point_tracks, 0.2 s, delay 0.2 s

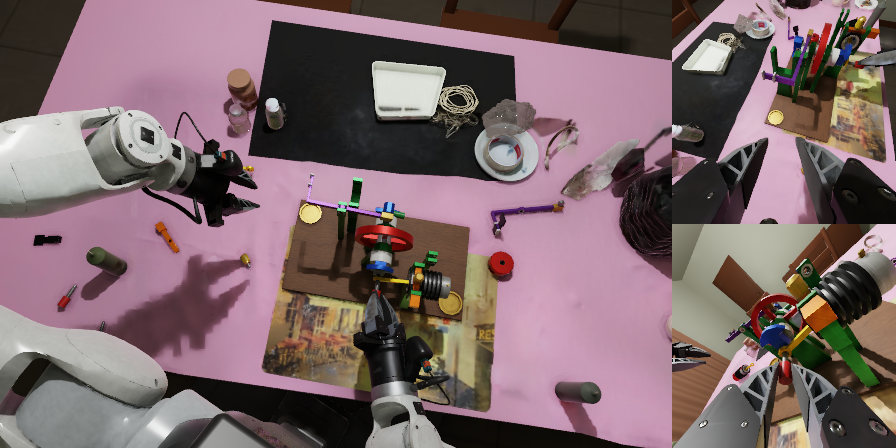R 74 141 829, -10 -82 56, 71 33 62, 14. L -154 -50 816, 54 21 81, 12 94 -32, 33. Camera 960, 0 -33 -95
0: (387.2, 367.1, 0.762)
1: (370.1, 299.3, 0.819)
2: (382.5, 303.5, 0.840)
10: (197.6, 176.6, 0.718)
11: (251.4, 209.9, 0.808)
12: (249.5, 182.6, 0.825)

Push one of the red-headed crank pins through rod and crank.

0: (387.1, 362.6, 0.765)
1: (372.6, 296.2, 0.826)
2: (379.8, 298.8, 0.838)
10: (197.7, 176.6, 0.718)
11: (251.5, 210.1, 0.807)
12: (249.6, 182.4, 0.825)
